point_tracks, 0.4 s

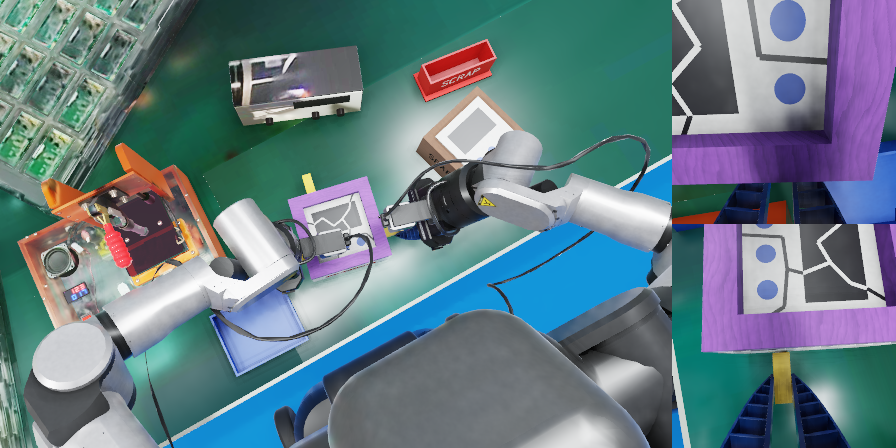R 121 7 1028, -47 27 84, -26 -95 16, 16. L -84 68 1019, 9 13 99, 29 95 -15, 16. Camera 1071, 0 -16 -99
0: (440.7, 209.0, 0.927)
1: (403.4, 236.9, 1.025)
2: (397.9, 218.5, 1.031)
10: (278.5, 255.6, 0.900)
11: (293.7, 269.8, 1.016)
12: (288.3, 251.1, 1.022)

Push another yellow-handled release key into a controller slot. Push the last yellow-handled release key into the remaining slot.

0: (441.4, 211.0, 0.928)
1: (402.3, 233.4, 1.027)
2: (399.6, 223.2, 1.030)
10: (277.1, 251.7, 0.901)
11: (291.4, 261.6, 1.018)
12: (288.7, 251.2, 1.021)
